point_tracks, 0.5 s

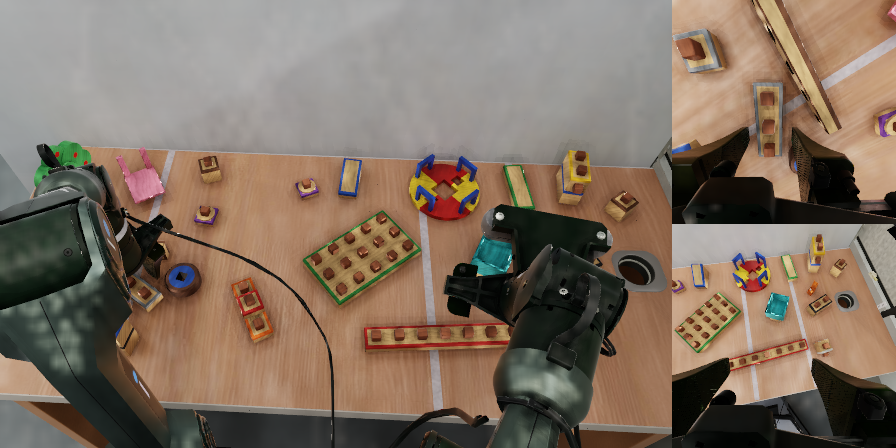R 203 90 617, 11 16 98, 97 19 -14, 100. L -293 90 783, -2 57 82, 58 -66 48, 53. Camera 712, 0 -58 -81
0: (539.8, 299.5, 0.499)
1: (459.8, 291.2, 0.625)
2: (565.4, 313.4, 0.609)
10: (109.1, 240.4, 0.685)
11: (154.7, 267.9, 0.800)
12: (116.7, 303.6, 0.765)

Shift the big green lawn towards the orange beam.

0: (539.7, 299.6, 0.499)
1: (459.9, 291.3, 0.625)
2: (565.4, 313.5, 0.609)
10: (104.7, 215.1, 0.657)
11: (164.4, 239.9, 0.781)
12: (99.5, 292.9, 0.729)
